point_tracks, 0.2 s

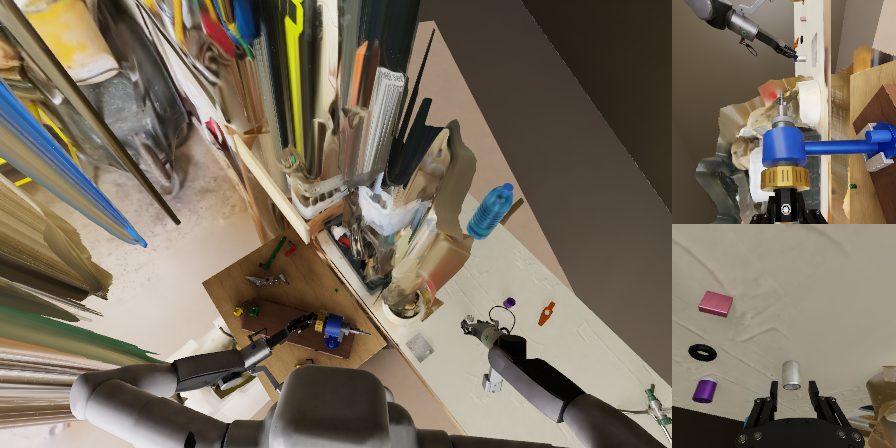R 405 294 1156, -1 -4 100, -100 -1 -1, 35. L -70 268 1106, 84 -47 27, -1 47 88, 24. Camera 1202, 1 -47 -88
0: (488.8, 336.8, 1.036)
1: (481.9, 323.4, 1.156)
2: (463.4, 323.2, 1.156)
10: (274.0, 342.0, 1.074)
11: (311.8, 320.6, 1.125)
12: (311.1, 316.5, 1.087)

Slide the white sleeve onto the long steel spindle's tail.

0: (488.0, 336.4, 1.043)
1: (481.3, 323.2, 1.163)
2: (462.9, 323.0, 1.162)
10: (274.0, 342.0, 1.074)
11: (311.6, 319.5, 1.115)
12: (311.3, 317.7, 1.097)
